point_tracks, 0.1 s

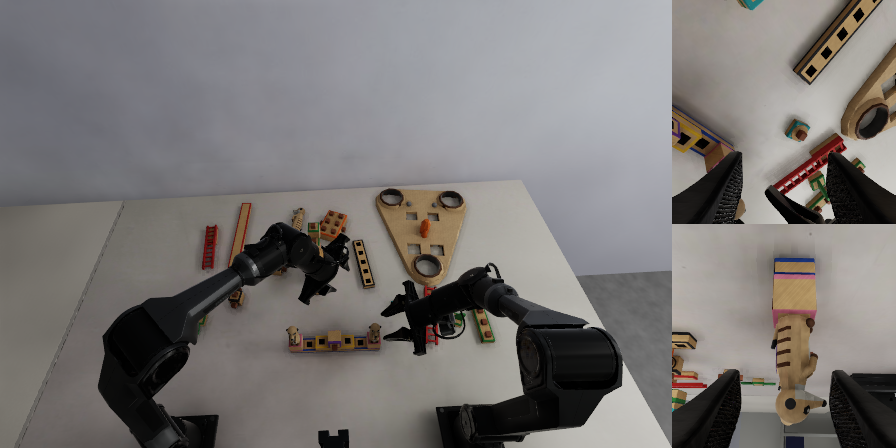R 123 234 802, -68 46 57, 2 79 -61, 50. L 3 120 789, 39 39 83, 54 -83 13, 48. Camera 887, -3 -62 -79
0: (433.2, 308.9, 0.733)
1: (387.7, 311.0, 0.823)
2: (391.2, 340.7, 0.780)
10: (313.5, 261.2, 0.689)
11: (345.2, 264.2, 0.794)
12: (329.0, 289.7, 0.785)

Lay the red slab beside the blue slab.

0: (440.0, 303.1, 0.717)
1: (393.2, 304.2, 0.809)
2: (396.7, 334.4, 0.769)
10: (303.2, 246.7, 0.696)
11: (336.3, 246.2, 0.802)
12: (319.2, 270.1, 0.802)
